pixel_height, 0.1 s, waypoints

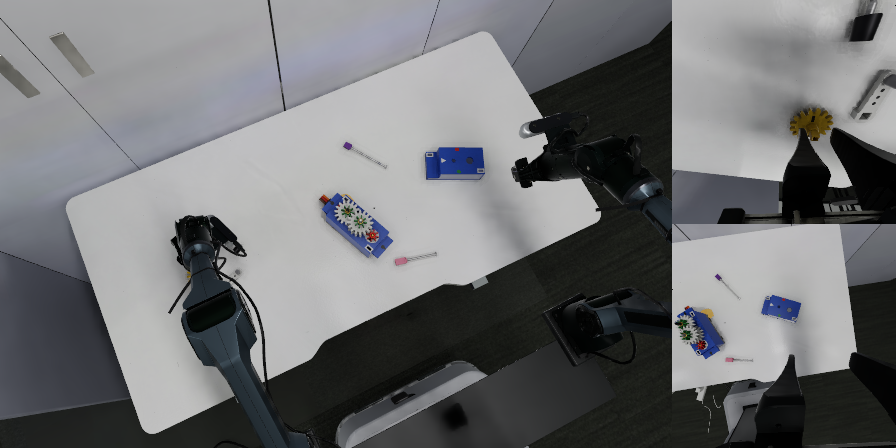R 413 951 381, -9 95 30, 95 -2 32, 70. L -289 1197 212, -17 97 -19, 73 0 -68, 33. Camera 1229, 2 96 27, 100 -2 0

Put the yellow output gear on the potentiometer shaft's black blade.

R533167278500500500501 L198272032501500500495
